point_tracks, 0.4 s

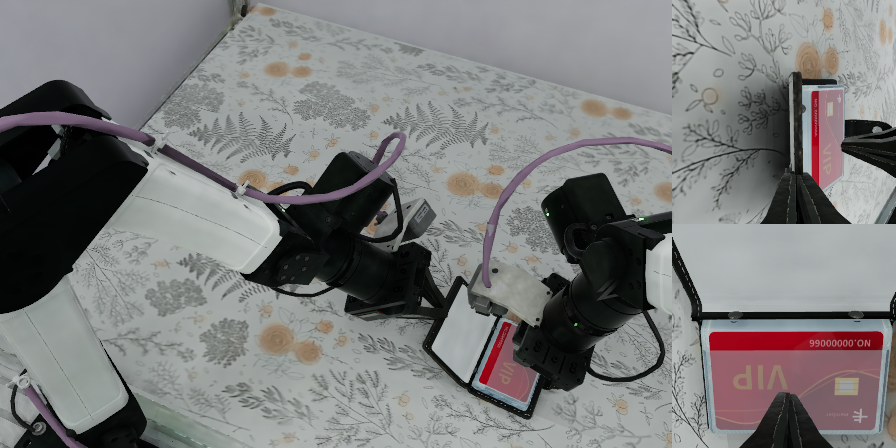R 203 145 736, -22 51 83, 46 -69 55, 0. L 114 93 754, 78 41 47, 58 -22 -78, 3. Camera 703, 0 -62 -78
0: (582.3, 313.2, 0.636)
1: (521.4, 365.3, 0.730)
2: (527.2, 350.4, 0.741)
10: (355.3, 266.5, 0.698)
11: (446.0, 306.5, 0.745)
12: (431.5, 309.1, 0.763)

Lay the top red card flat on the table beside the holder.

0: (582.4, 313.3, 0.636)
1: (521.4, 365.3, 0.730)
2: (527.2, 350.4, 0.741)
10: (350.3, 270.4, 0.702)
11: (440.5, 311.6, 0.748)
12: (428.0, 314.1, 0.764)
